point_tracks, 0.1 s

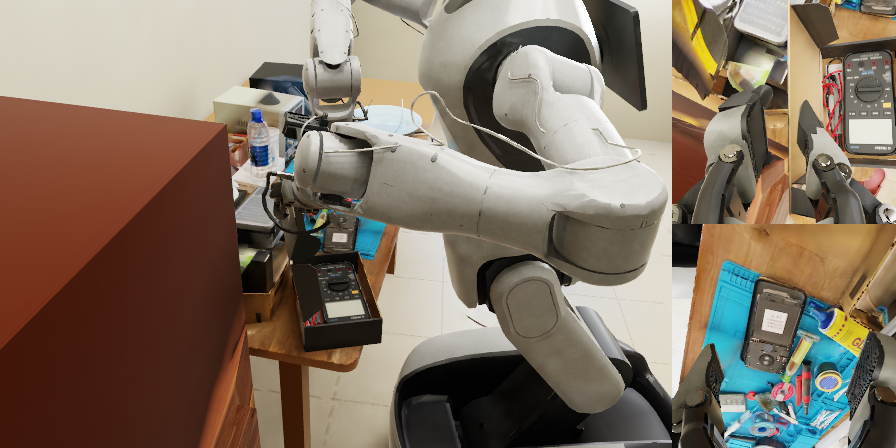R -3 -52 1265, 2 91 41, -99 9 -15, 92. L -70 -32 1010, -31 16 94, 95 14 29, 16. Camera 786, 0 -84 -54
0: (333.1, 141.6, 1.216)
1: (361.4, 196.4, 1.273)
2: (307.3, 201.0, 1.257)
10: (313.1, 188.4, 0.897)
11: (303.6, 206.1, 1.015)
12: (282.1, 202.8, 1.005)

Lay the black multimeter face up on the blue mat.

0: (333.0, 141.4, 1.217)
1: (360.8, 196.1, 1.275)
2: (307.5, 200.5, 1.259)
10: (314.0, 185.0, 0.895)
11: (304.4, 202.8, 1.013)
12: (282.5, 199.3, 1.002)
